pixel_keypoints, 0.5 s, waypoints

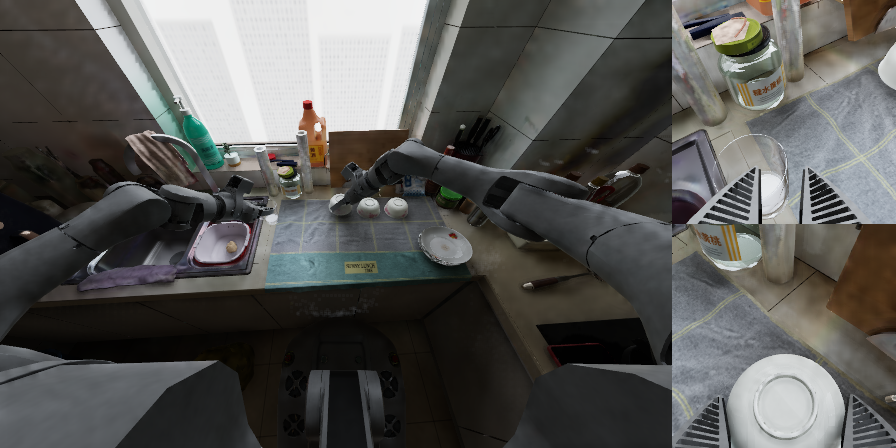R 22 -94 858, -41 22 89, 69 -56 46, 97. L -263 -60 742, 24 -7 97, 89 42 -19, 33. Base. Head 0 50. Camera 650, 0 -64 -77

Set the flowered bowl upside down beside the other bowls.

R518456509499477519511464497 L416477542443483534429473537 B500500500 E500499
